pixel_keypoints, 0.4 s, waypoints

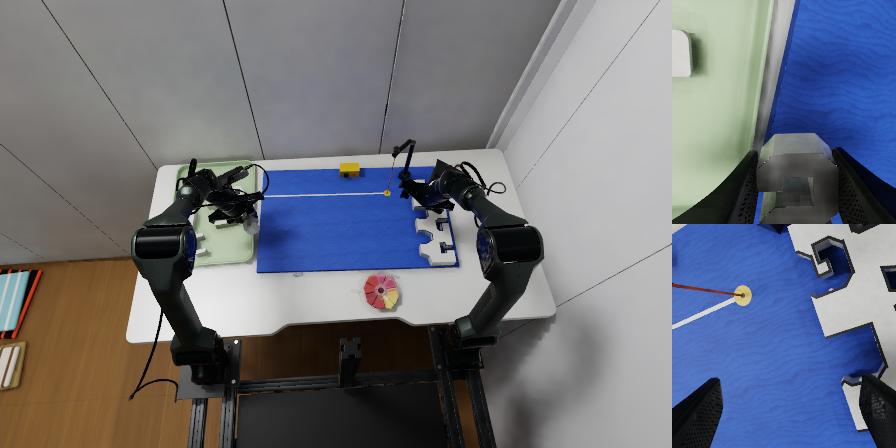R 233 -72 1103, -23 9 97, 90 40 18, 79. L -253 -22 1097, 29 33 90, 90 -40 -14, 38. Camera 1057, 0 -47 -88

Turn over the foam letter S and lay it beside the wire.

R575449473538440459557473472 L402452502438464489430479489
